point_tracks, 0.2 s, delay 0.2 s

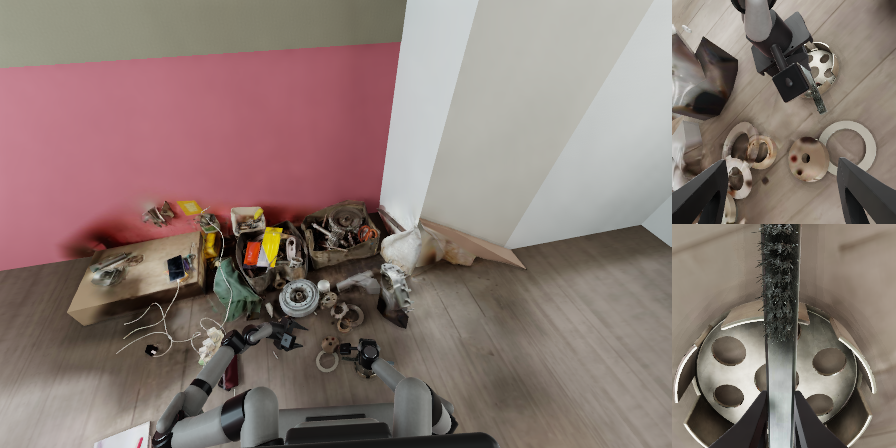R 125 579 1272, -1 71 70, 10 -70 71, 14. L -123 418 1102, 83 36 43, -31 93 -18, 57. Camera 1354, 0 -71 -71
0: (367.6, 348.1, 1.188)
1: (365.2, 363.9, 1.260)
2: (365.4, 355.8, 1.284)
10: (272.8, 330.4, 1.050)
11: (299.2, 347.6, 1.095)
12: (306.1, 326.8, 1.108)

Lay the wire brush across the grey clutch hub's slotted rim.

0: (367.1, 348.7, 1.187)
1: (364.9, 362.9, 1.264)
2: (365.0, 358.0, 1.279)
10: (272.8, 330.4, 1.050)
11: (299.2, 347.5, 1.095)
12: (306.1, 326.7, 1.108)
